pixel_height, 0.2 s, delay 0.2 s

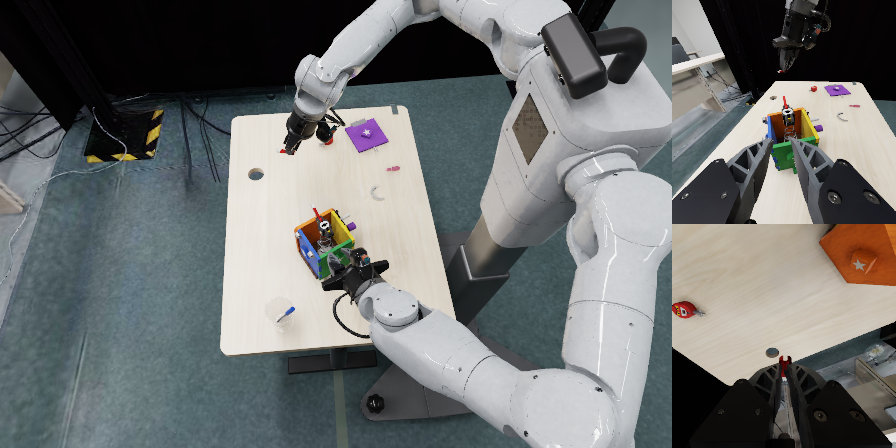R -131 876 741, -37 93 1, -33 -13 -94, 7. L 1 867 427, -40 48 78, 91 12 39, 22. Camera 1071, 0 86 50, 100 0 0

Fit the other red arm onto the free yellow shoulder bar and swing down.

R303162196491467506493 L340253214512493468499
